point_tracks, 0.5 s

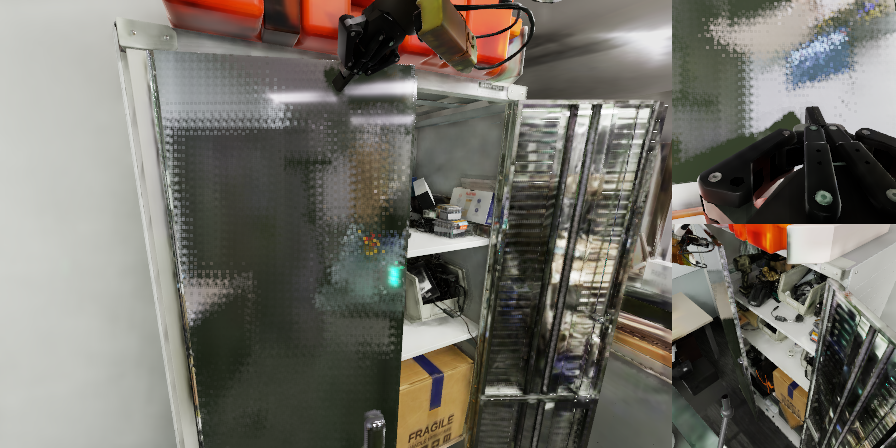R 7 -228 433, -61 43 66, -68 14 -72, 0. Camera 545, 0 -98 -21
0: (397.8, 10.6, 0.354)
1: (344.6, 83.3, 0.441)
2: (336.3, 80.3, 0.426)

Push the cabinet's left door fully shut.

0: (397.7, 55.7, 0.411)
1: (350.6, 106.2, 0.504)
2: (342.9, 104.6, 0.491)
